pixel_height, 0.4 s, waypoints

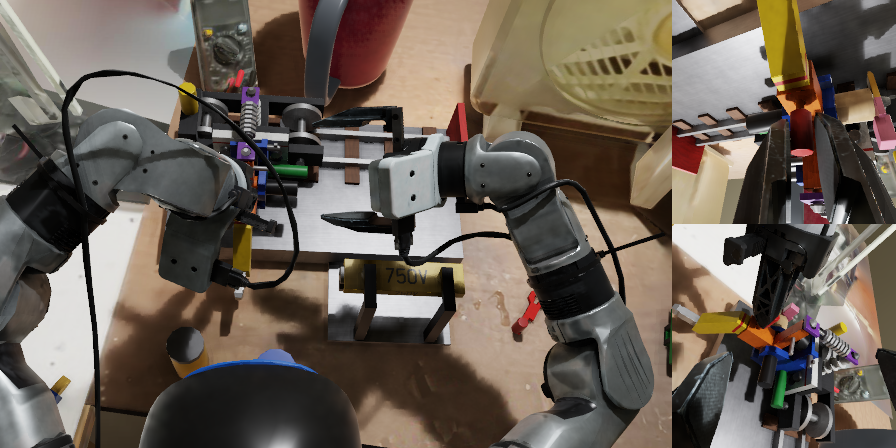R 39 523 331, -91 37 16, -13 -66 74, 82. L -44 589 334, 18 90 41, -93 2 37, 11. Camera 716, 8 88 47, 100 -9 0

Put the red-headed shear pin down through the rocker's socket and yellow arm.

R328172193500500500501 L242204117498499500489
